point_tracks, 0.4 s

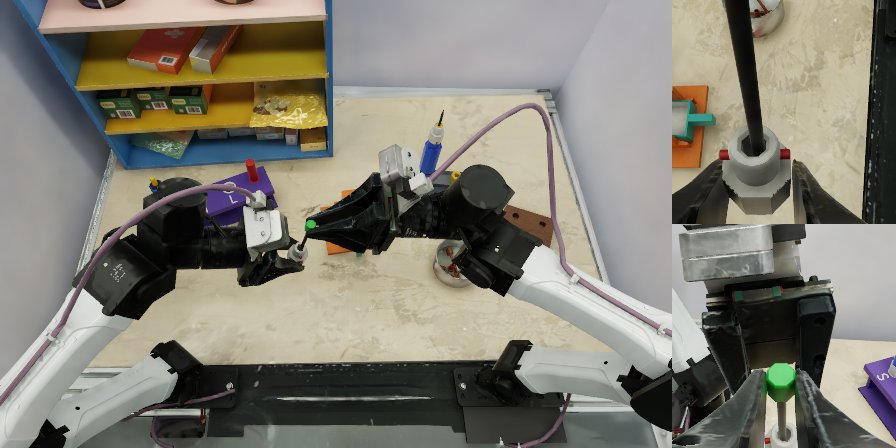R -26 1 619, -98 -4 -17, -4 -90 44, 12. L -60 47 712, 92 0 40, 17 90 -40, 28. Camera 949, 0 -49 -87
0: (404.4, 228.4, 0.640)
1: (316.4, 236.2, 0.612)
2: (315.9, 213.8, 0.626)
10: (214.7, 257.5, 0.664)
11: (298.6, 270.3, 0.702)
12: (294.0, 240.6, 0.721)

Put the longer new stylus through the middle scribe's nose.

0: (399.1, 233.8, 0.657)
1: (312.9, 236.9, 0.633)
2: (312.8, 223.4, 0.642)
10: (214.7, 257.5, 0.664)
11: (297.2, 261.4, 0.708)
12: (295.3, 249.1, 0.716)
